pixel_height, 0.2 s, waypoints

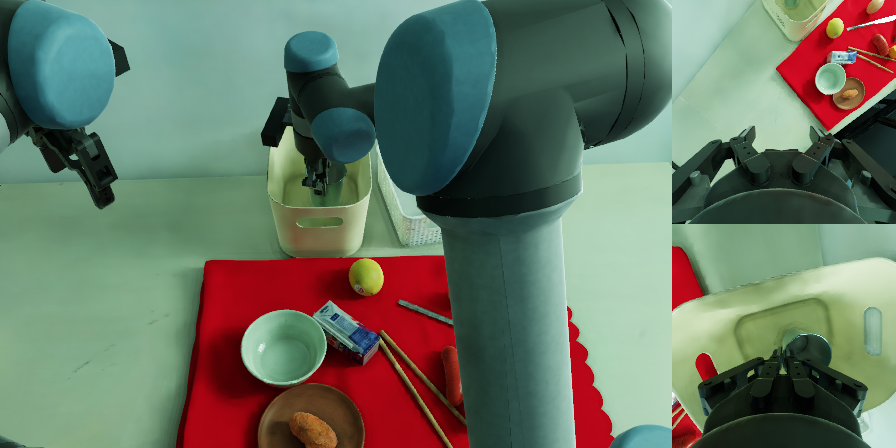R -28 690 749, 3 99 12, 24 -12 96, 5. L -296 440 483, -1 100 3, 77 3 -64, 85. Camera 788, 0 73 69, 100 0 0

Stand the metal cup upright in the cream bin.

R321192082500500500495
